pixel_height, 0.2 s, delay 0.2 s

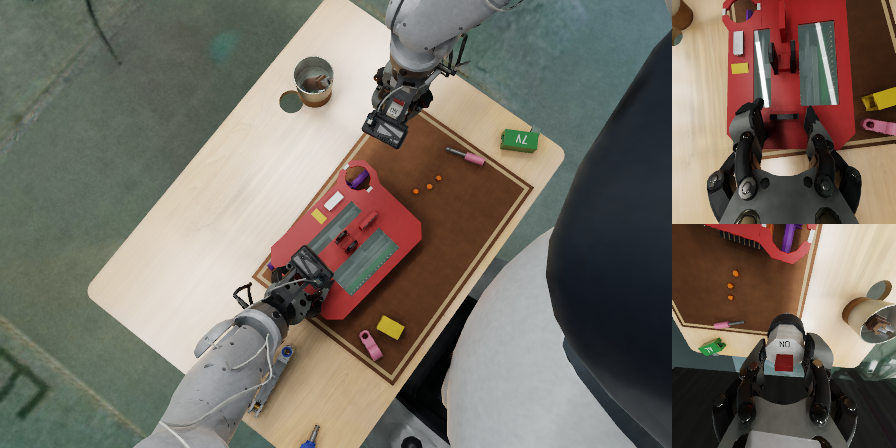R 108 967 382, -7 99 -15, -87 1 49, 50. L -36 1029 91, 47 66 58, 71 11 -70, 50. Camera 1109, 0 98 17, 100 0 0

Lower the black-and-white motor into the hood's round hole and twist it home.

R391117144500533500458 L316273080500500500499
